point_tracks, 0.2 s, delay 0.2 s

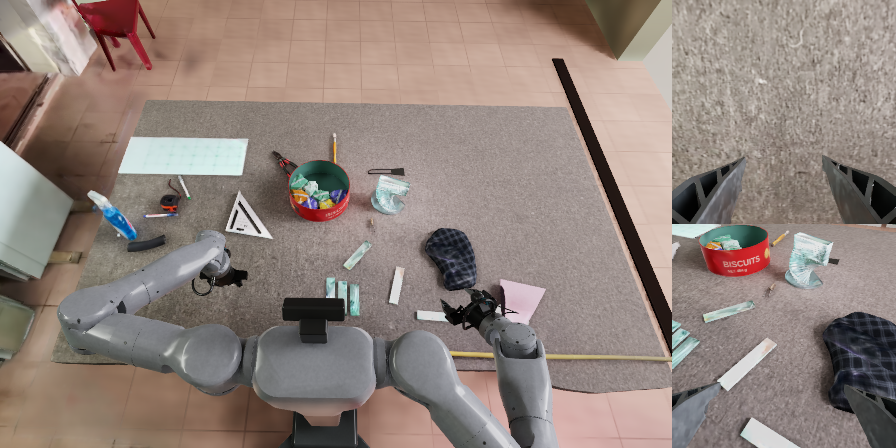R 350 212 1148, -33 -34 88, 92 -32 22, 82. L -339 204 1253, -1 51 86, 100 2 0, 50. Camera 1303, 1 -50 -86
0: (481.6, 318.4, 1.042)
1: (439.8, 302.3, 1.137)
2: (469.5, 289.7, 1.159)
10: (221.4, 272.6, 1.150)
11: (241.3, 287.7, 1.253)
12: (219.5, 287.3, 1.253)

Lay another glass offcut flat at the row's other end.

10: (212.3, 268.9, 1.131)
11: (233.3, 284.3, 1.235)
12: (211.1, 284.0, 1.235)
